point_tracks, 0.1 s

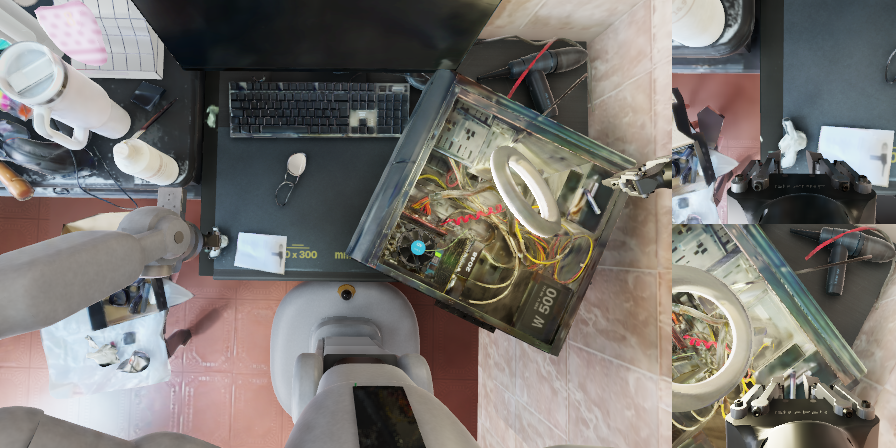R 500 -82 714, -6 -5 100, 89 -45 3, 22. L -281 38 888, -2 5 100, 100 1 2, 31. Camera 971, 2 -5 -100
0: (673.0, 173.8, 0.594)
1: (602.5, 184.0, 0.713)
2: (623.0, 173.5, 0.714)
10: (192.6, 240.6, 0.768)
11: (222.6, 241.2, 0.888)
12: (199.6, 241.0, 0.888)

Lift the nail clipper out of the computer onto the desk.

0: (679.2, 180.5, 0.599)
1: (609.5, 193.3, 0.718)
2: (629.3, 182.6, 0.719)
10: (192.5, 240.5, 0.768)
11: (222.7, 241.1, 0.888)
12: (199.4, 240.9, 0.887)
